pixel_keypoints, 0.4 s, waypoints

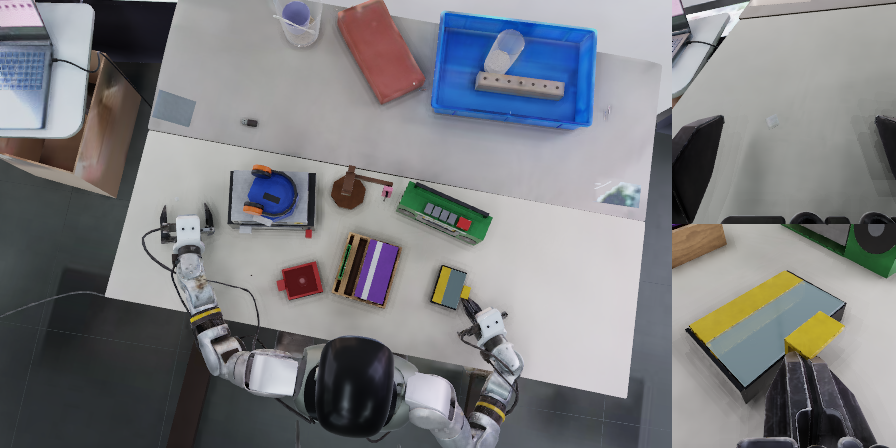R 287 170 1308, -42 -72 55, 89 -45 9, 0. L -338 -36 1326, -20 -84 51, 96 -7 26, 81. Camera 1333, 0 -16 -99

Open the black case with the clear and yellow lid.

R658679470624612471631606471
